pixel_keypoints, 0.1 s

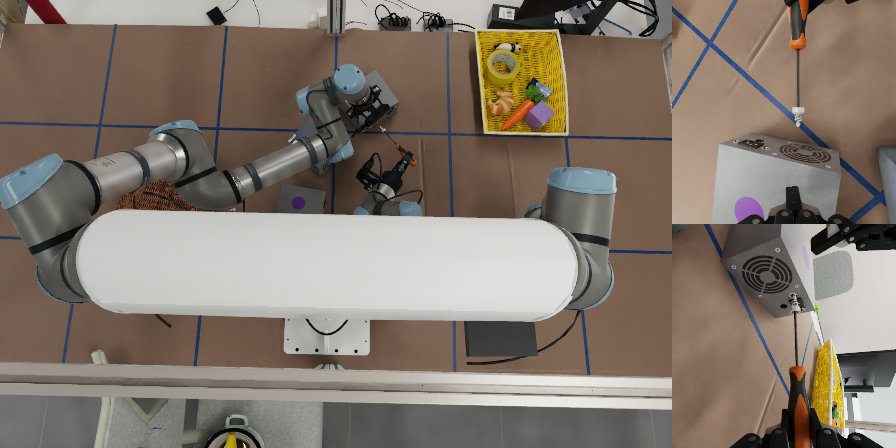R 230 -213 1650, 49 -66 57, 33 -46 -82, 24. L 102 -374 1652, 22 3 98, -75 65 15, 2. Camera 1627, 1 -25 -97

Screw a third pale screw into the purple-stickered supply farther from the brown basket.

R562417525576395524580390537 L510298522521307518528297512
